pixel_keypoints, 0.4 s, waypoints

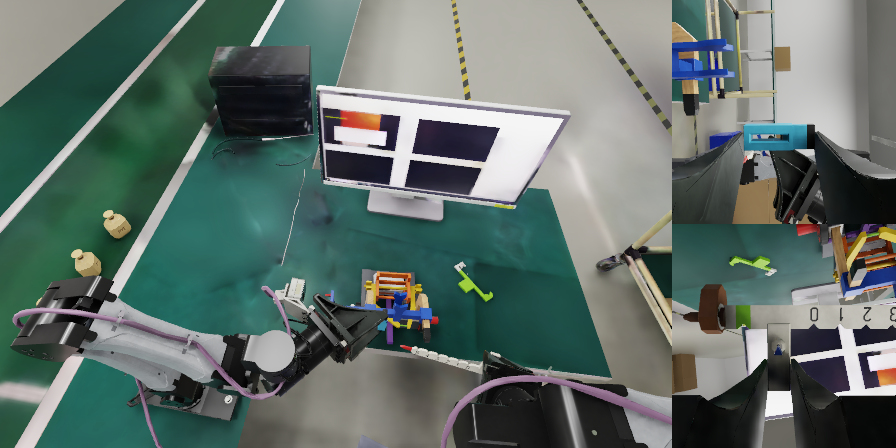R 257 228 617, 1 6 100, -96 -28 3, 16. L 67 165 638, 76 -51 40, 2 -59 -81, 51. Camera 869, 0 -61 -79

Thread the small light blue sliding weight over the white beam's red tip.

R680721494654668494642665494 L490713507544638536542648482
